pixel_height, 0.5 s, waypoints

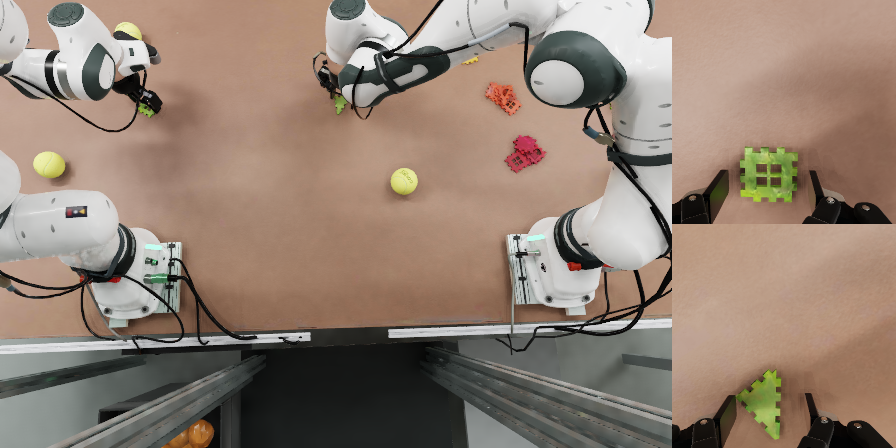R 19 1036 585, 0 100 -1, 87 0 -49, 61. L -520 1036 574, 1 100 1, 88 0 -48, 69. Camera 1052, 0 97 22, 100 0 0

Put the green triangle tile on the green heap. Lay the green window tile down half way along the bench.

R342100011501499499501 L147104011500501501501
